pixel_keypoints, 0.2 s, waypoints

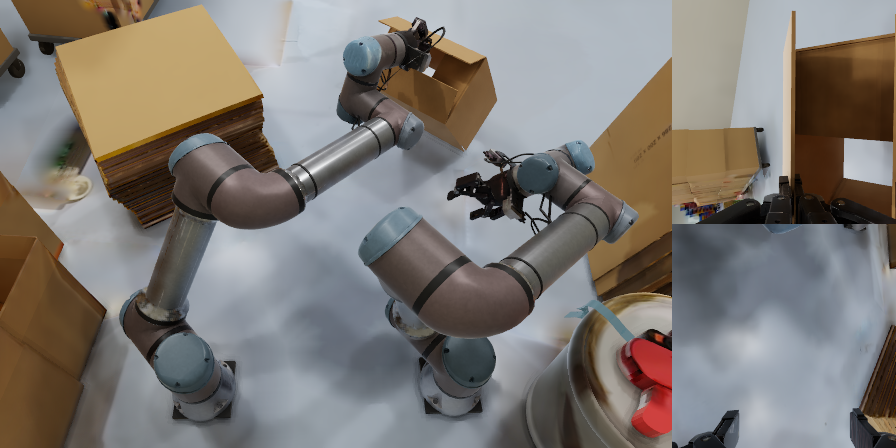R 311 -44 1196, -63 30 72, -74 -52 -43, 87. L 231 -472 1224, 59 -39 71, -24 76 61, 4. Camera 1211, 1 -57 -82

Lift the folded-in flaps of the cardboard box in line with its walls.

R664449500636492501608456499 L566237505589232501591224504
